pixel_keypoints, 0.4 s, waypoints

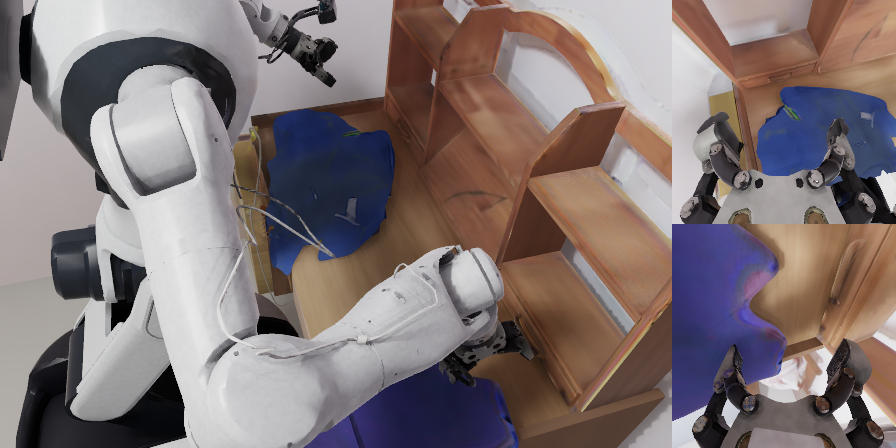R 245 225 844, 37 58 73, 89 -45 -9, 120. L -3 -362 1233, 81 41 43, 2 70 -71, 120. Camera 833, 0 -70 -71

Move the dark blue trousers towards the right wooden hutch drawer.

R639661502614735501690681502
